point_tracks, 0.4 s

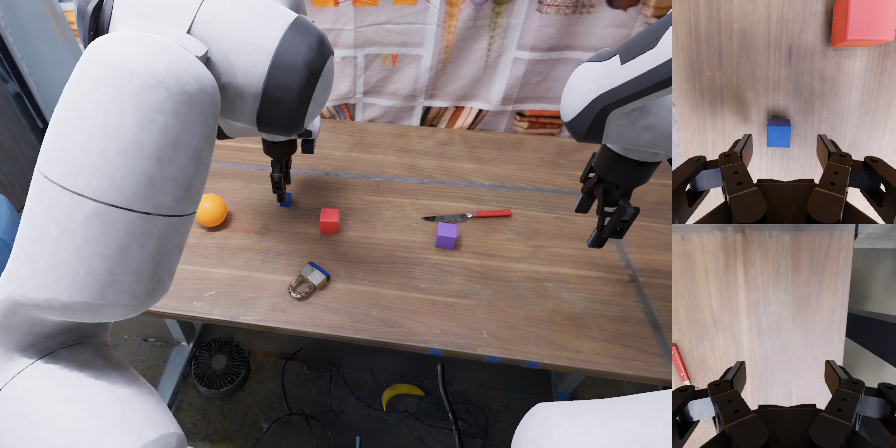R 409 0 695, 0 71 70, -14 70 -70, 72. L -122 -84 1007, -1 72 69, -6 69 -72, 59. Camera 703, 0 -71 -70
0: (623.9, 164.3, 0.611)
1: (581.8, 205.2, 0.728)
2: (597.2, 245.1, 0.663)
10: (279.9, 144.6, 0.923)
11: (281.3, 199.2, 0.978)
12: (286.4, 177.7, 1.035)

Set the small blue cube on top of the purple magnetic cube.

0: (623.9, 164.2, 0.611)
1: (581.8, 205.2, 0.727)
2: (597.2, 245.1, 0.663)
10: (280.4, 151.1, 0.940)
11: (281.5, 204.0, 0.997)
12: (288.1, 182.2, 1.053)
